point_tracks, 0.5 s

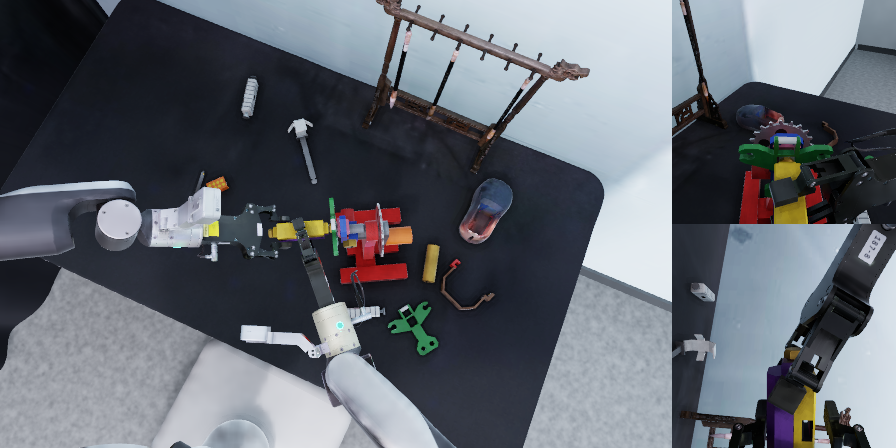R -58 12 837, -34 -92 22, -5 -22 -97, 45. L -94 14 844, 89 4 45, 8 97 -25, 37. Camera 1029, 0 -24 -97
0: (325.1, 298.9, 0.811)
1: (303.7, 235.1, 0.869)
2: (299.2, 227.2, 0.806)
10: (209.7, 229.7, 0.791)
11: (281.7, 249.0, 0.837)
12: (280.1, 216.2, 0.851)

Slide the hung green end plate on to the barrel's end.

0: (328.1, 307.9, 0.809)
1: (306.6, 243.7, 0.868)
2: (302.3, 236.0, 0.805)
10: (201.6, 229.2, 0.785)
11: (274.5, 249.2, 0.832)
12: (273.0, 215.3, 0.846)
